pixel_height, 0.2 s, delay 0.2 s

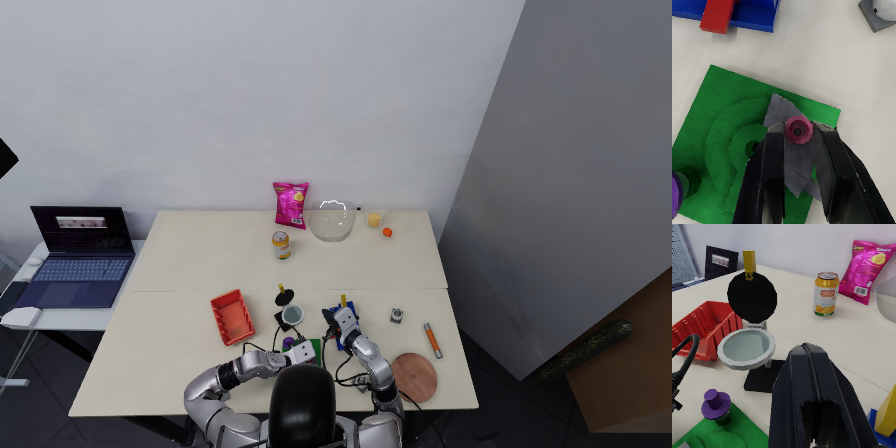R -18 895 436, -68 15 72, 73 3 68, 0. L -65 1031 334, 59 76 25, 39 -1 -92, 16. Camera 1089, 1 76 65, 100 -2 0

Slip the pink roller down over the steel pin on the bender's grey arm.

R325312194500500500500 L309365055499501500514
